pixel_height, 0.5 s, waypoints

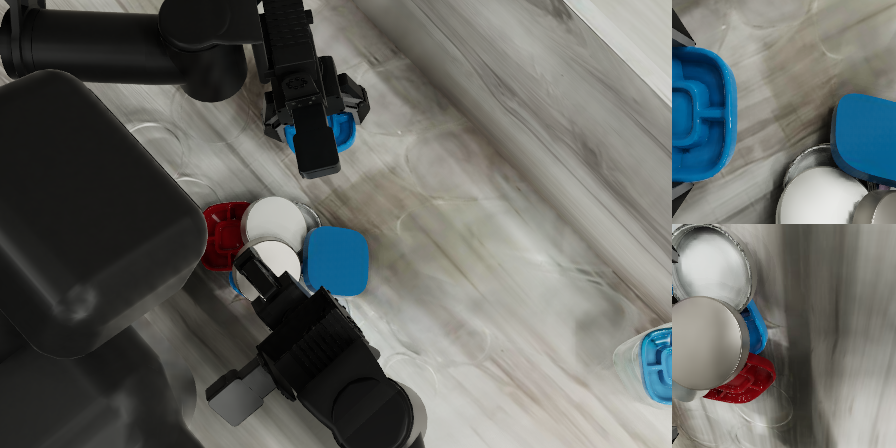R -74 1110 115, -28 85 45, -62 -52 59, 106. L -20 1133 318, 14 98 -16, -97 11 -21, 90. Camera 1201, 0 99 17, 100 0 0

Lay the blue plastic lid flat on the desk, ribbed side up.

R275283091500500500501 L321127054513501511485
